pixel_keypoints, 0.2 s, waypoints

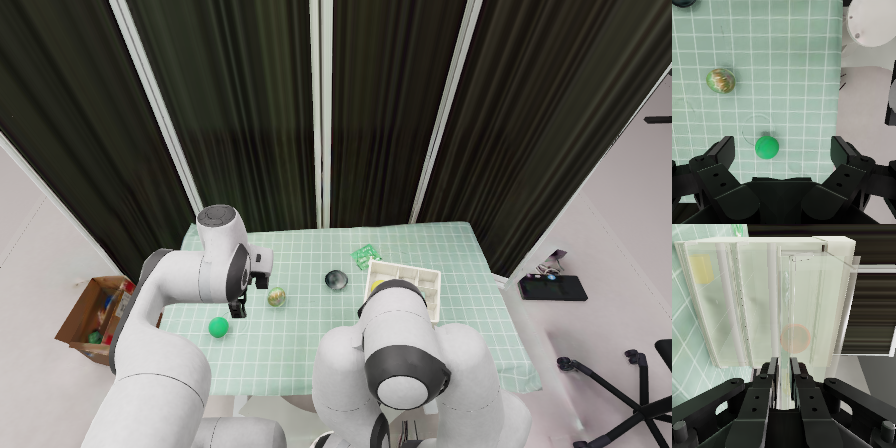R 137 410 963, 50 -64 58, 3 -66 -75, 10. L -233 191 903, -4 63 77, 2 77 -63, 85. Camera 1133, 2 -65 -76

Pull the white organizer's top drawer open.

R530789497550728493551725501
